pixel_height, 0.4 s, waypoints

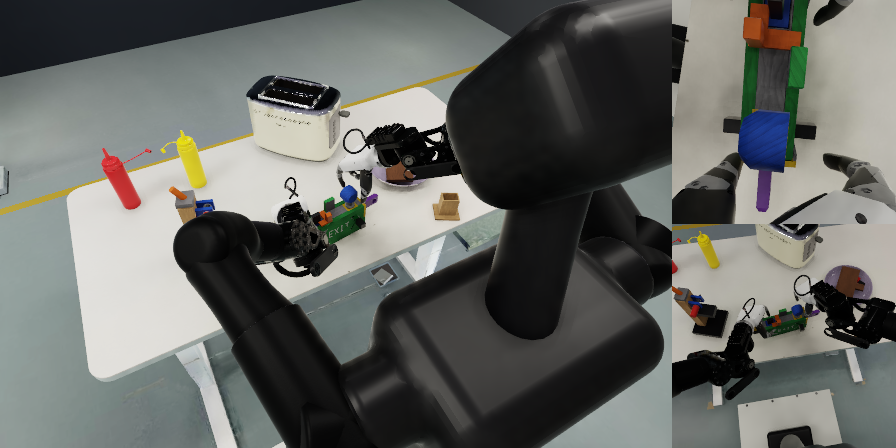R 40 712 720, -17 98 -13, -64 -1 77, 60, tips -21 105 188, -19 180 202, -34 117 152, -55 123 145, -76 129 139. L -52 740 636, 49 84 21, -40 0 92, 67, tips 19 115 170, 20 213 181, 30 145 130, 52 150 125, 74 154 119. Camera 811, 0 75 66, 100 0 0

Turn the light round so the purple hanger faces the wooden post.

R356194099500506499509 L308222094501499500510t500499500i500501500l500500500
